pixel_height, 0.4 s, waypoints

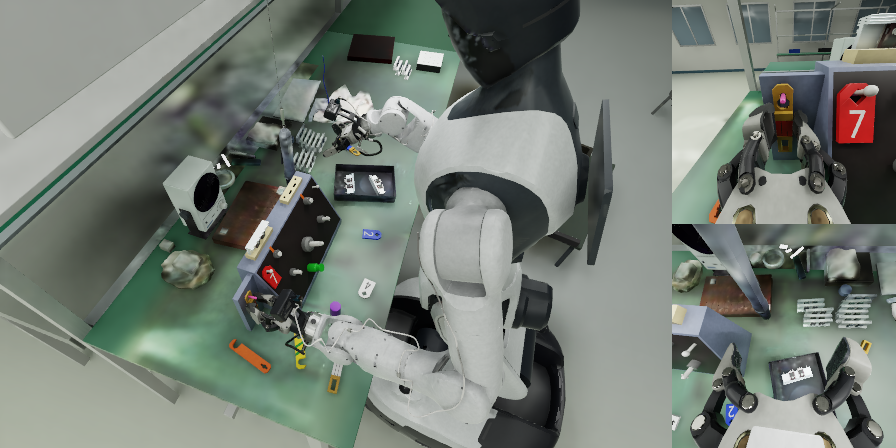R -27 787 952, -80 56 19, 25 3 97, 120. L -210 863 424, -93 -12 35, 35 0 94, 24. Camera 995, 0 79 62, 100 0 0

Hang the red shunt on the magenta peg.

L253303133500500501511
